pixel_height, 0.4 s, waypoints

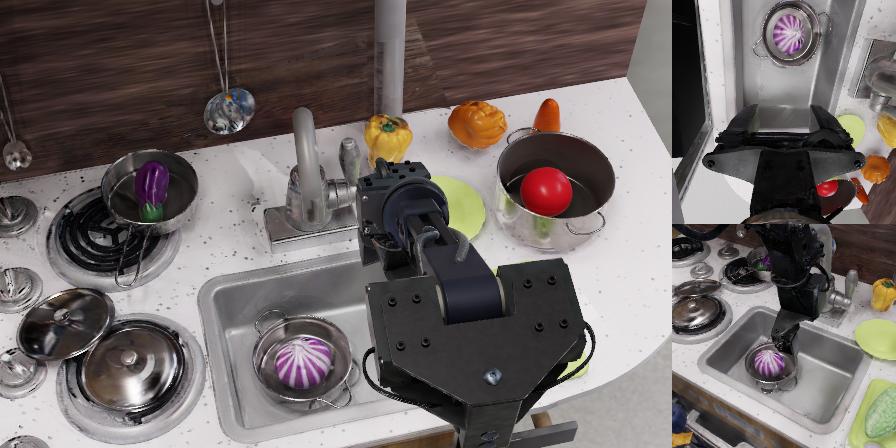R 42 768 550, -2 98 17, -33 -17 93, 49. Camera 937, 0 78 62, 100 0 0

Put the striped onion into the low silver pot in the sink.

R387287170498501501501
